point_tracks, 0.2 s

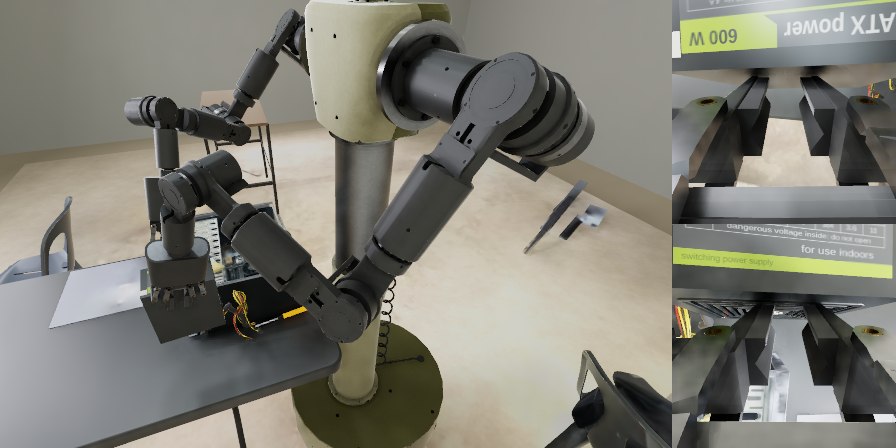R -375 92 812, -3 98 21, -89 7 -44, 19. L -326 159 724, -33 59 74, 89 -7 45, 20. Base. Camera 876, 0 -83 -56
0: (171.5, 212.6, 0.787)
1: (184.1, 262.3, 0.821)
2: (165.8, 264.3, 0.803)
10: (178.8, 272.5, 0.636)
11: (189.6, 299.1, 0.733)
12: (168.3, 302.3, 0.715)
base: (0.000, 0.000, 0.000)

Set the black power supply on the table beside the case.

0: (165.9, 213.5, 0.784)
1: (178.9, 263.3, 0.818)
2: (160.0, 265.3, 0.800)
10: (171.8, 273.9, 0.633)
11: (183.5, 300.4, 0.730)
12: (162.1, 303.6, 0.712)
